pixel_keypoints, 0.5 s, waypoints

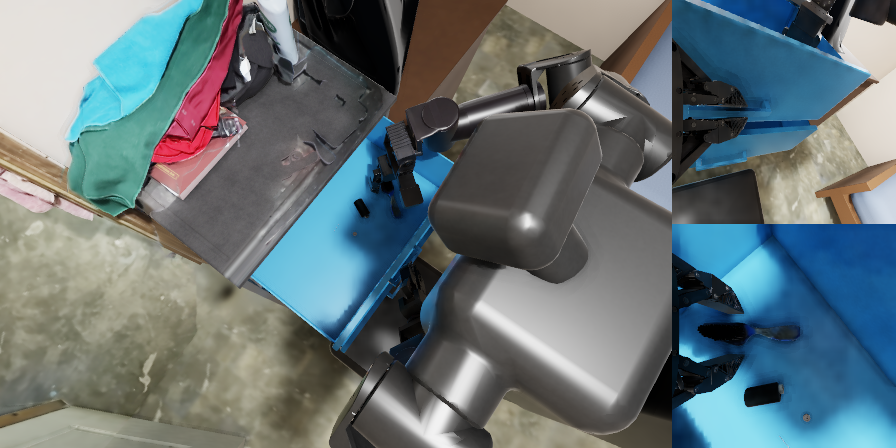R 148 -109 1098, 0 27 96, -97 24 -7, 62. L 189 115 978, 1 -57 82, 65 63 43, 15. Camera 835, 0 -27 -96

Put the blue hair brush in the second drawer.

R557418500558441499545445501 L582620500578573498573564503
